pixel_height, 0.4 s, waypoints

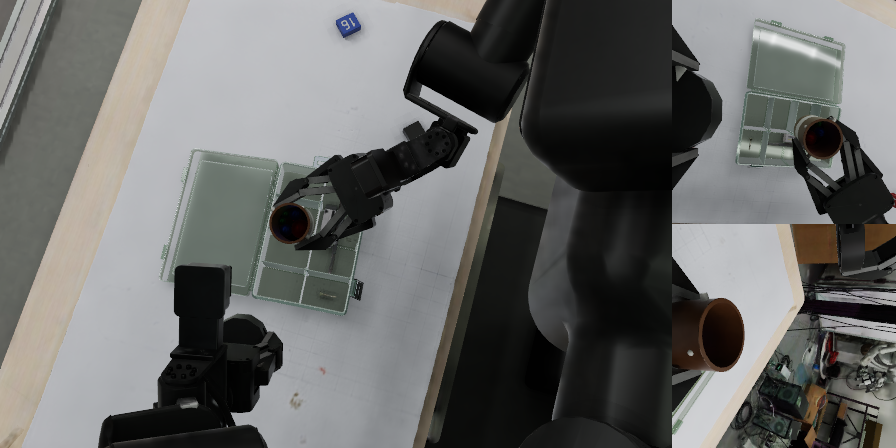R -52 965 227, -84 39 -37, -46 -17 87, 50. L -106 881 70, 12 91 40, 99 -10 -8, 59. Camera 1103, 0 97 23, 100 0 0

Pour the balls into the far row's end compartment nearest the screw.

R302245127482511474480 L241343222500500500481
